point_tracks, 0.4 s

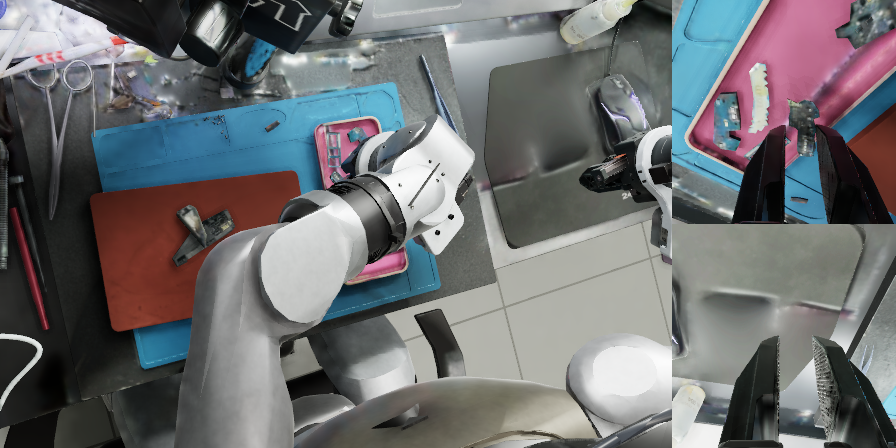R 274 -51 749, -32 6 94, -86 41 -32, 17. L 16 -38 720, -33 6 94, -62 74 -27, 16. Camera 702, 33 -6 -94
0: (685.5, 158.8, 0.636)
1: (608.8, 168.6, 0.755)
2: (582.9, 182.2, 0.744)
10: (402.2, 171.5, 0.607)
11: (341.2, 199.5, 0.715)
12: (363.1, 173.9, 0.725)

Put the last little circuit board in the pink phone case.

0: (685.6, 158.7, 0.636)
1: (608.4, 168.7, 0.755)
2: (583.3, 181.9, 0.744)
10: (401.1, 174.7, 0.610)
11: (345.2, 195.8, 0.720)
12: (357.4, 181.5, 0.725)
